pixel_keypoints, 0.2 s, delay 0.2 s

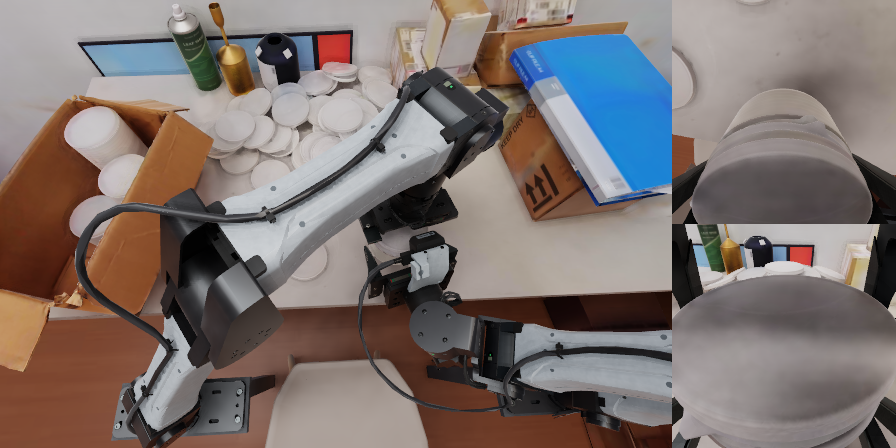R 101 36 531, -31 -73 61, 95 -28 14, 98. L 98 6 504, 0 43 90, 95 -27 13, 88. Camera 590, 1 -40 -92

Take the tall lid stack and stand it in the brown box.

R602653469531568471599534472 L561419450577472461520496468
